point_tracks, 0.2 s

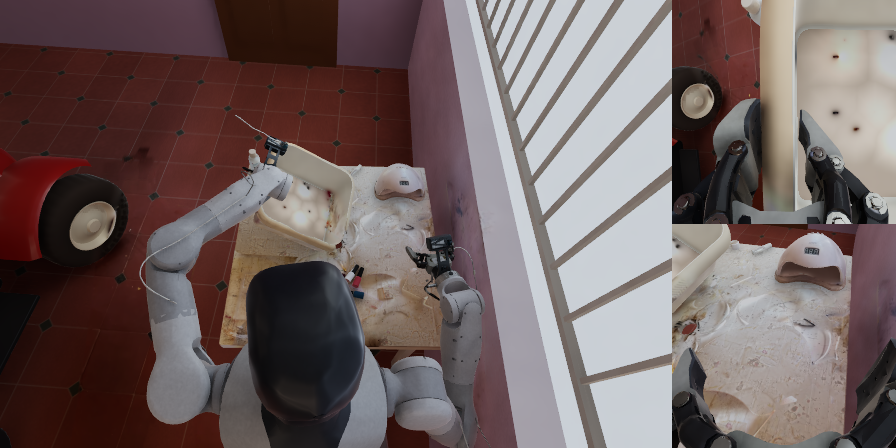R 284 59 1160, -24 -67 70, 97 -18 15, 126. L -232 -167 1224, -22 -22 95, 90 34 29, 27. Camera 1213, 2 -52 -85
0: (441.7, 271.3, 1.075)
1: (403.5, 246.9, 1.149)
2: (446.3, 238.3, 1.171)
10: (268.8, 177.9, 1.110)
11: (273.7, 176.9, 1.231)
12: (260.6, 171.6, 1.217)

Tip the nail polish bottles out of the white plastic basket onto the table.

10: (258.7, 185.5, 1.142)
11: (263.8, 183.4, 1.261)
12: (258.2, 181.7, 1.257)
